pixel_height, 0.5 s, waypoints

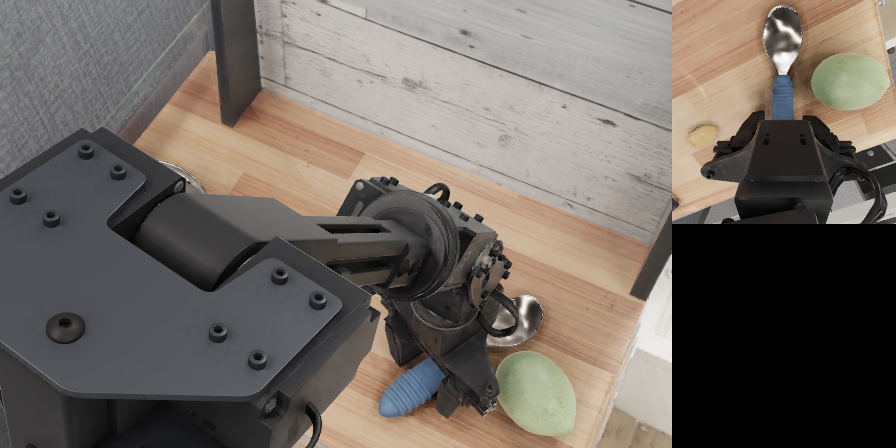R 62 584 278, 2 100 1, 60 -1 -80, 40. Camera 606, 0 83 56, 100 0 0

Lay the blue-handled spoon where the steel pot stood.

R430376017499500501460
